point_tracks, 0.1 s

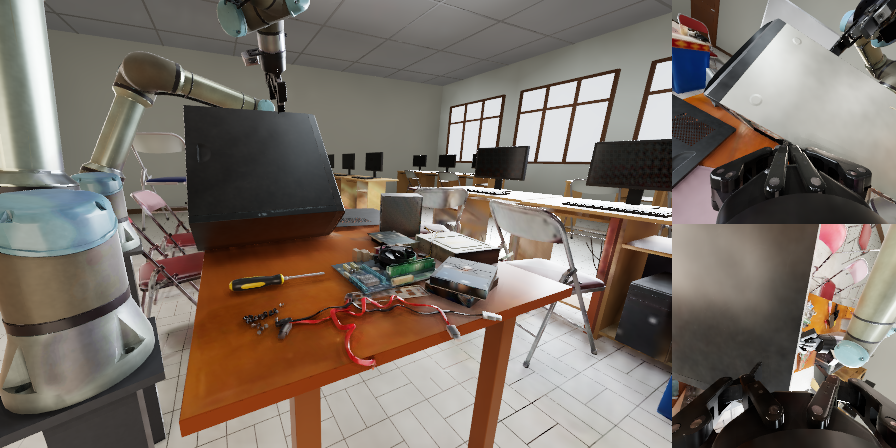R -202 -409 907, -9 61 78, -44 -73 52, 82. L -248 -284 1080, 35 63 -69, -71 -30 -64, 0. Camera 271, 0 -97 -24
0: (273.8, 67.0, 0.813)
1: (282.1, 112.4, 0.880)
2: (272.6, 97.6, 0.934)
10: (270.2, 142.3, 1.163)
11: (273.3, 153.4, 1.073)
12: (277.5, 155.7, 1.086)

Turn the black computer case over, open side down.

0: (273.7, 67.0, 0.813)
1: (282.0, 112.3, 0.880)
2: (272.5, 97.6, 0.934)
10: (270.2, 142.6, 1.165)
11: (273.2, 153.7, 1.075)
12: (277.5, 156.0, 1.088)
